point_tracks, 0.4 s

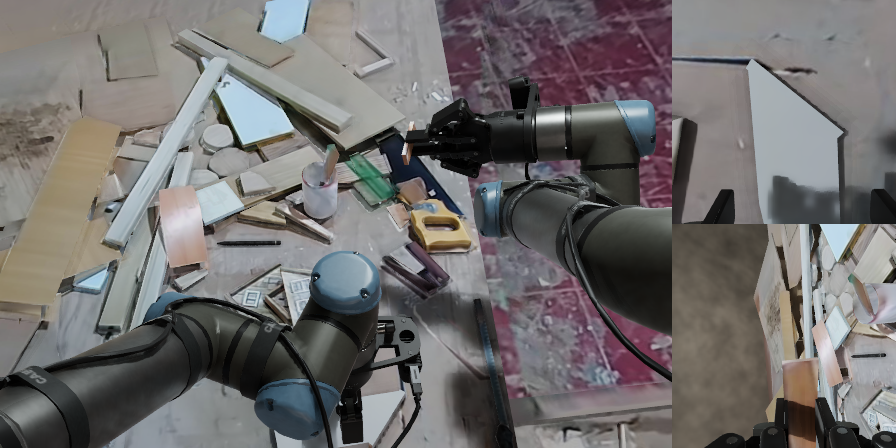R 120 -121 1042, -92 2 39, 30 67 67, 21. L 15 256 984, 4 64 77, 11 76 -64, 87. Camera 990, 0 -64 -77
0: (497.5, 137.8, 0.995)
1: (413.1, 132.7, 1.028)
2: (419.2, 153.3, 1.056)
10: (344.7, 364.5, 0.891)
11: (351.8, 442.4, 0.949)
12: (342.3, 371.9, 1.018)

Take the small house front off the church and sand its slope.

0: (497.5, 137.9, 0.995)
1: (414.7, 138.1, 1.035)
2: (417.7, 148.2, 1.049)
10: (344.8, 360.2, 0.888)
11: (352.5, 438.5, 0.946)
12: (341.8, 368.0, 1.014)
